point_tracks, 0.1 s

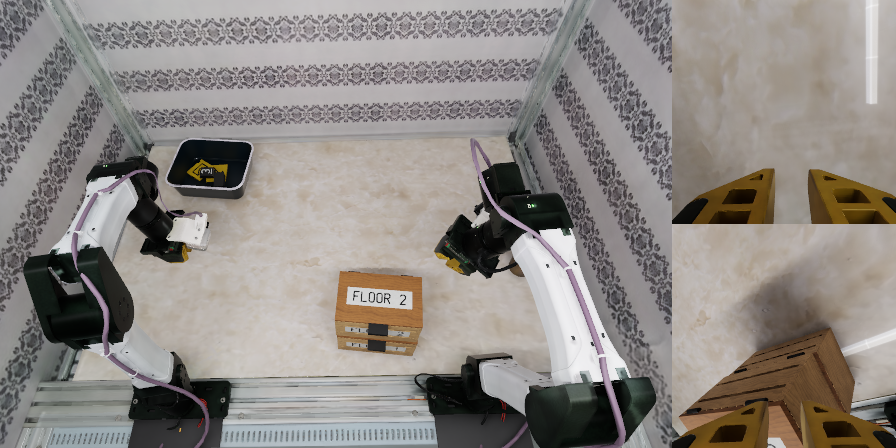R 209 64 764, -32 32 89, 76 65 5, 13. L -332 62 886, 24 56 79, -10 82 -56, 14. Camera 893, -3 -56 -83
0: (488.3, 240.2, 0.657)
1: (440.0, 252.4, 0.763)
2: (453.1, 263.6, 0.764)
10: (151.7, 221.2, 0.791)
11: (182.4, 259.0, 0.877)
12: (187.1, 245.8, 0.895)

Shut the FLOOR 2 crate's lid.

0: (496.6, 230.2, 0.669)
1: (444.2, 237.4, 0.773)
2: (455.8, 247.7, 0.779)
10: (151.6, 221.2, 0.791)
11: (182.3, 259.0, 0.877)
12: (186.9, 246.0, 0.895)
